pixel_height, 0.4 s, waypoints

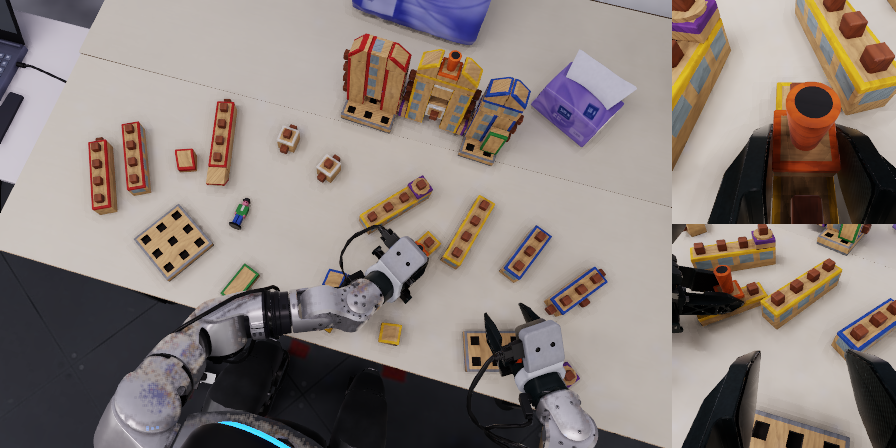R 244 746 87, -20 49 85, 97 -5 26, 49. L 133 832 198, 64 50 58, 68 -1 -74, 31. Camera 857, 0 96 29, 100 0 0

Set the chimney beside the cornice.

R506315112500500500501 L415254021500499501518
